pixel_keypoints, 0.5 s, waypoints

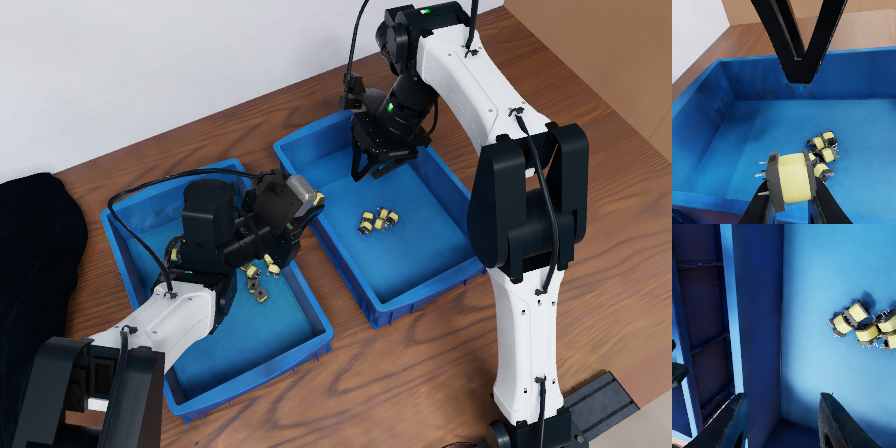R 45 -78 836, -37 60 71, 81 -16 56, 30. L -35 -25 824, 71 -39 59, 63 72 -28, 15. Camera 834, 0 -53 -85

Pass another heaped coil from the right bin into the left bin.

R568338519526422539560422522 L349569463421531492407509487
